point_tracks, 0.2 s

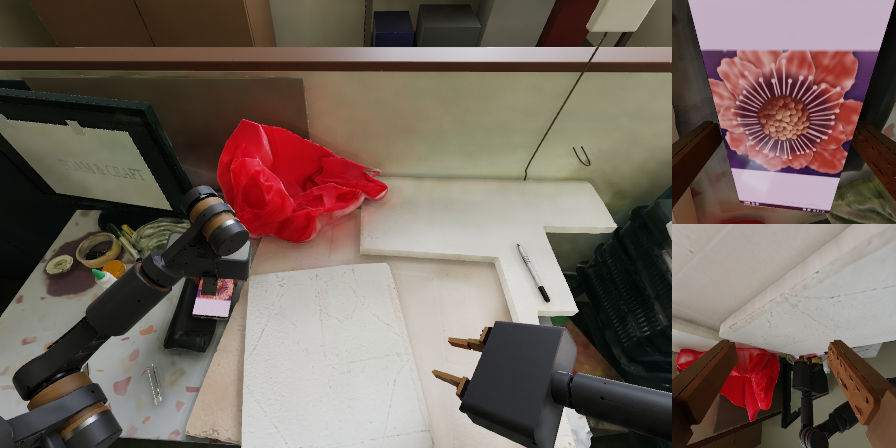R 174 207 490, -56 12 82, -58 65 -49, 50. L -257 121 690, -21 55 81, -98 -11 -19, 71. Base. Camera 646, -3 -61 -79
0: (532.9, 380.8, 0.392)
1: (458.5, 339.8, 0.508)
2: (439.9, 379.0, 0.473)
10: (211.1, 253.7, 0.593)
11: (194.3, 278.6, 0.681)
12: (238.6, 281.7, 0.698)
base: (0.000, 0.000, 0.000)

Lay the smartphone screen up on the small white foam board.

0: (532.9, 380.8, 0.392)
1: (458.5, 339.9, 0.508)
2: (439.9, 379.0, 0.473)
10: (214.0, 255.0, 0.596)
11: (195.0, 279.1, 0.683)
12: (239.5, 282.7, 0.702)
